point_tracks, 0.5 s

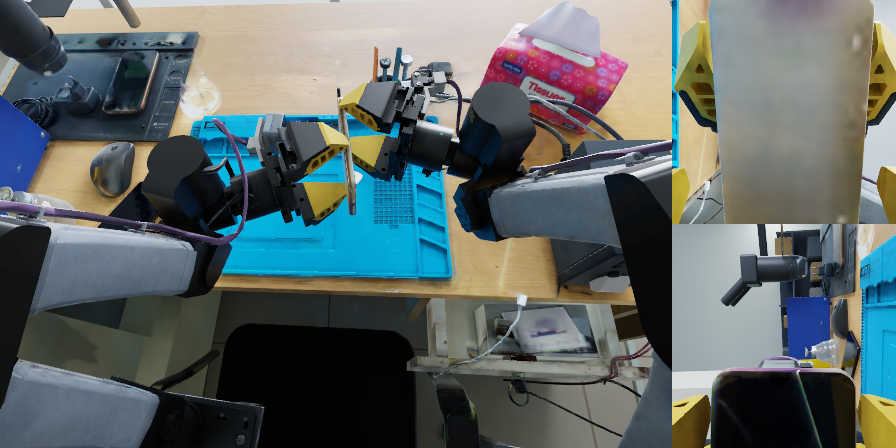R 19 -133 496, -93 -31 20, 5 44 90, 70. L 3 -71 470, 94 -32 12, -4 -45 -89, 93. Camera 552, -7 -41 -91
0: (438.3, 148.6, 0.472)
1: (349.6, 100.0, 0.456)
2: (350.5, 145.8, 0.537)
10: (246.9, 197.2, 0.455)
11: (337.1, 138.9, 0.419)
12: (339.9, 191.5, 0.520)

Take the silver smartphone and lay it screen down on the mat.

0: (438.3, 148.5, 0.472)
1: (349.8, 111.9, 0.475)
2: (350.3, 136.5, 0.518)
10: (250.2, 188.1, 0.455)
11: (339.1, 125.9, 0.422)
12: (341.2, 180.8, 0.523)
